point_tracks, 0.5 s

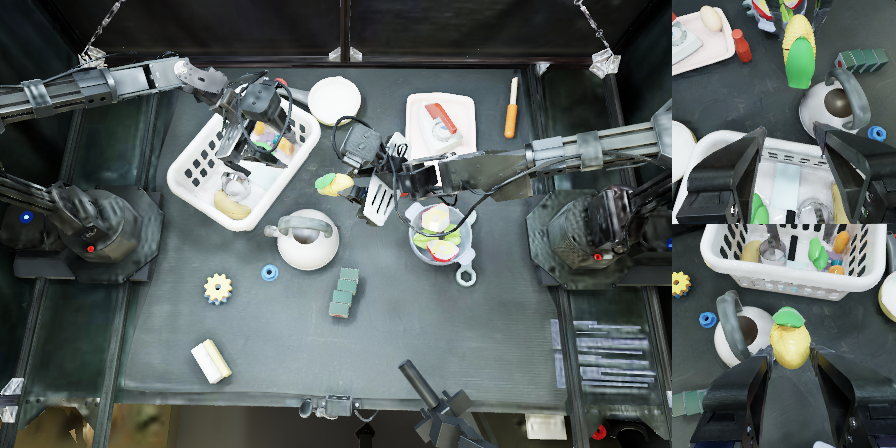R 19 -69 811, -66 -2 75, 37 -88 31, 30. L -86 -125 825, 69 46 56, -35 89 -29, 41. Camera 925, -1 -32 -95
0: (399.6, 180.4, 0.721)
1: (341.5, 196.5, 0.804)
2: (352.1, 171.8, 0.819)
10: (230.9, 112.0, 0.758)
11: (279.9, 167.4, 0.816)
12: (293.4, 138.0, 0.834)

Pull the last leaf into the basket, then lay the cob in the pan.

0: (399.0, 177.3, 0.719)
1: (343.6, 185.6, 0.805)
2: (347.9, 175.8, 0.812)
10: (242.2, 123.0, 0.753)
11: (296.3, 176.7, 0.795)
12: (309.2, 145.9, 0.816)
